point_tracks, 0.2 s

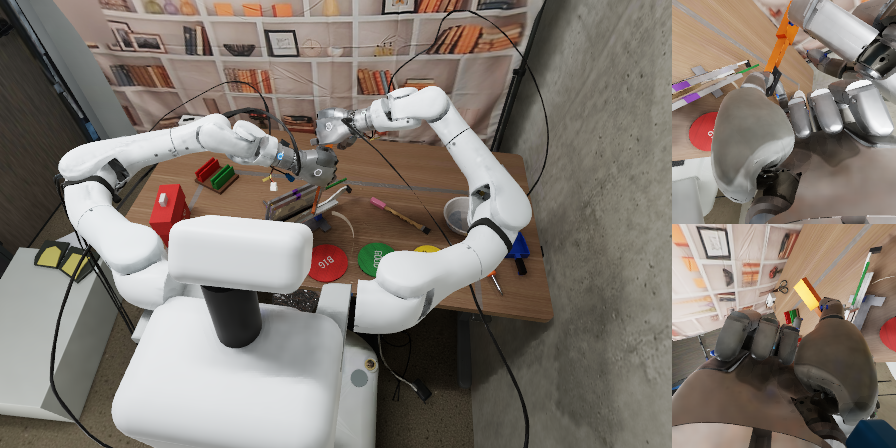R -16 -231 1100, 1 -12 99, 97 24 2, 40, tips -66 -141 232, -62 -191 232, -31 -148 132, -10 -150 128, 9 -157 121. L -34 -159 1109, 15 -40 91, 98 19 -8, 4, tips -52 163 212, -54 178 214, -28 156 122, -8 158 118, 12 163 109. Camera 1106, 0 -61 -79
0: (329.3, 138.1, 0.981)
1: (320.0, 139.5, 1.100)
2: (340.8, 144.7, 1.101)
3: (-0.066, -0.141, 0.232)
4: (-0.062, -0.191, 0.232)
5: (-0.031, -0.148, 0.132)
6: (-0.010, -0.150, 0.128)
7: (0.009, -0.157, 0.121)
10: (315.5, 180.5, 1.000)
11: (328.0, 168.8, 1.108)
12: (319.7, 167.3, 1.110)
13: (-0.052, 0.163, 0.212)
14: (-0.054, 0.178, 0.214)
15: (-0.028, 0.156, 0.122)
16: (-0.008, 0.158, 0.118)
17: (0.012, 0.163, 0.109)

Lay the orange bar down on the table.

0: (329.3, 137.5, 0.975)
1: (319.7, 138.4, 1.093)
2: (341.4, 143.8, 1.094)
4: (-0.062, -0.190, 0.232)
10: (315.6, 180.6, 1.000)
11: (327.3, 168.7, 1.108)
12: (320.4, 167.4, 1.110)
13: (-0.053, 0.162, 0.213)
14: (-0.054, 0.178, 0.215)
